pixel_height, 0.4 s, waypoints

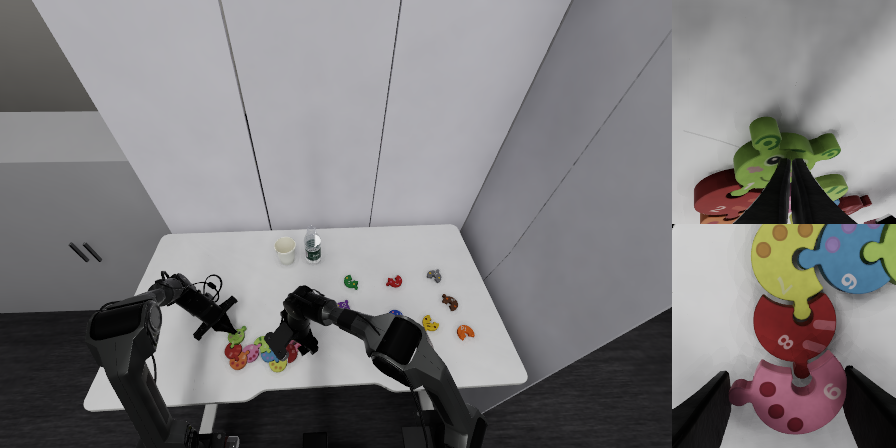R -101 834 323, -11 99 -7, -67 -2 74, 61. L -303 854 369, 52 84 -16, 65 -27 71, 0. Camera 880, 1 72 69, 100 -1 0

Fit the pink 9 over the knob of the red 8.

R298342043501500501489 L232331023500501501500
